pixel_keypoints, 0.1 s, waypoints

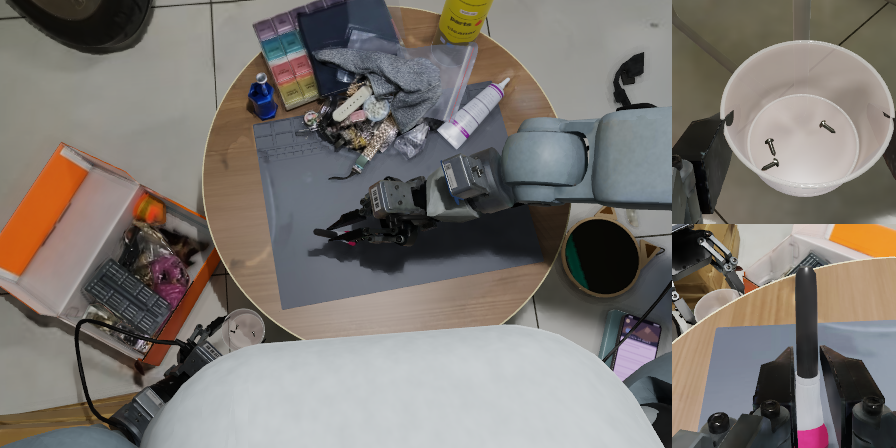R -2 13 838, -81 28 51, -20 -96 21, 14. L -142 168 965, 54 -48 69, 75 65 -14, 64. Camera 915, 0 -21 -98

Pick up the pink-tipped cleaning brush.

R577474491506520504503499500 L352740478425690480388639480
